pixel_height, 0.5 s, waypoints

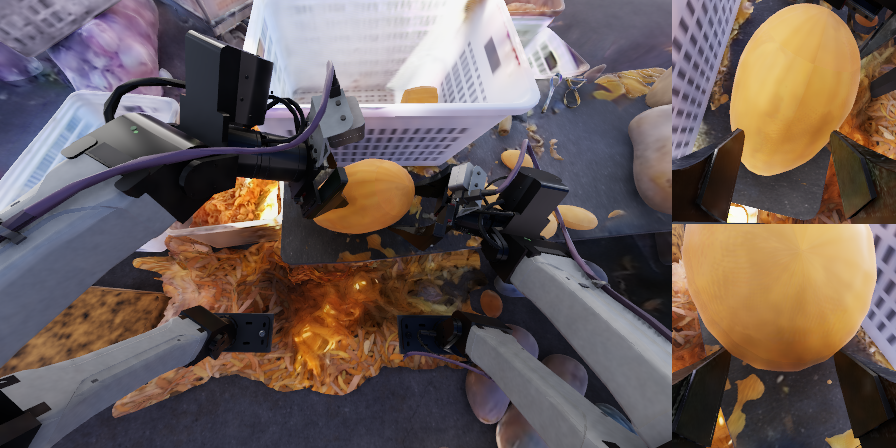R 134 416 177, -93 12 35, 35 -3 94, 87. L 4 333 191, 82 53 20, 24 -1 -97, 75. Camera 564, 0 95 32, 100 0 0

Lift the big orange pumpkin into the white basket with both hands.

R399212137492506501499 L331183227500501499499
